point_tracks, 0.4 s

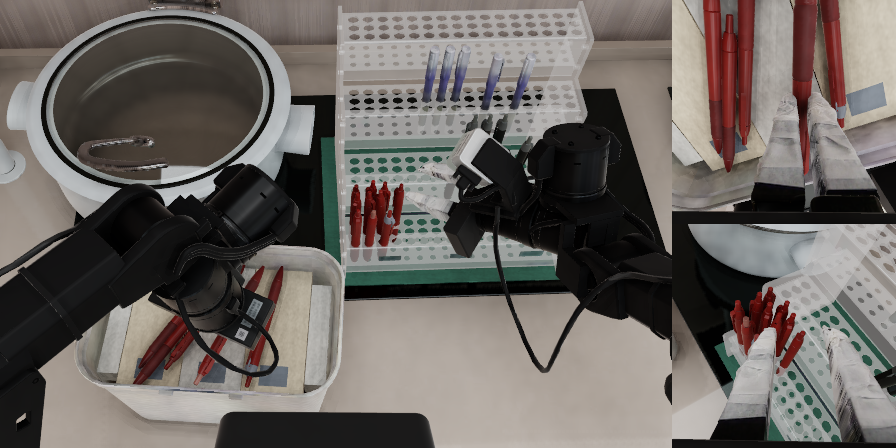R 95 -44 799, -75 -29 60, 54 -79 29, 33. L -107 97 737, 7 34 94, 90 37 -20, 8. Camera 854, 2 -52 -86
0: (522.4, 214.4, 0.727)
1: (410.9, 202.8, 0.791)
2: (435.4, 165.1, 0.807)
10: (200.0, 289.7, 0.624)
11: (241.4, 326.5, 0.734)
12: (216.6, 315.2, 0.740)

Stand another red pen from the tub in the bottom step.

0: (531.5, 234.8, 0.641)
1: (408.1, 232.9, 0.711)
2: (419.8, 177.7, 0.705)
10: (189.2, 252.5, 0.600)
11: (259.2, 290.7, 0.704)
12: (240.6, 288.4, 0.711)
